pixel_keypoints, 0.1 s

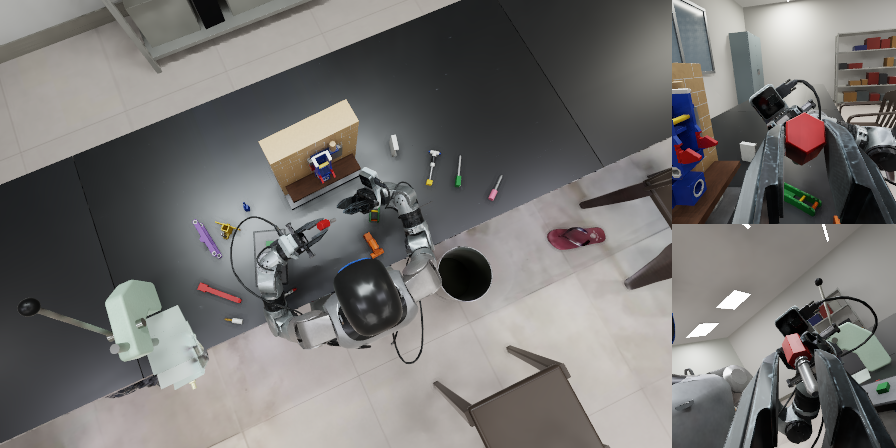R 19 -41 1010, -76 28 -59, -65 -42 64, 20. L -33 3 990, 81 -56 -18, 55 83 -12, 21. Camera 1189, -1 -22 -98

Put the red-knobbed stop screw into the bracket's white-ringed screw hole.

R549449497517471512508457517 L446534492489507516484493508
